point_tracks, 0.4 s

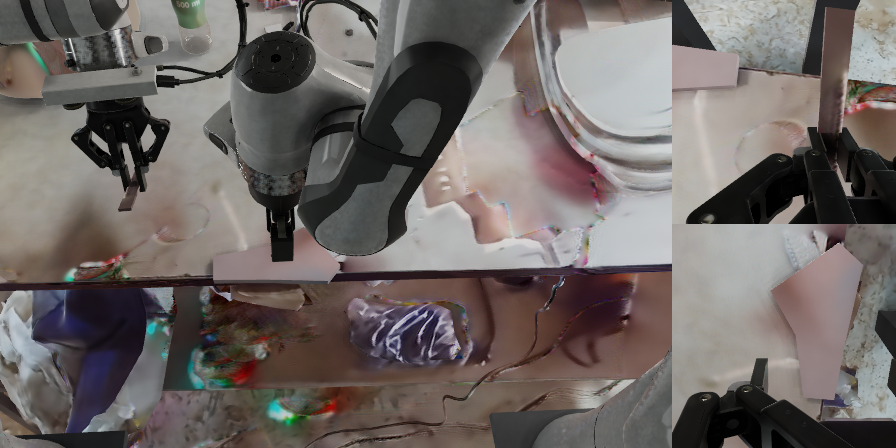R -76 -1 838, -7 41 91, 9 91 -40, 88. L -290 -60 881, 8 89 46, -99 13 -9, 17. Camera 833, 3 -54 -84
0: (279.2, 181.7, 0.728)
1: (278.4, 188.0, 0.859)
2: (282.2, 260.0, 0.816)
10: (114.3, 101.0, 0.826)
11: (121.4, 184.2, 0.879)
12: (147.3, 180.9, 0.883)

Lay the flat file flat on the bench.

0: (260.4, 191.7, 0.765)
1: (266.4, 202.8, 0.896)
2: (266.1, 270.7, 0.845)
10: (86.1, 107.4, 0.824)
11: (102.5, 178.8, 0.904)
12: (116.5, 177.9, 0.905)
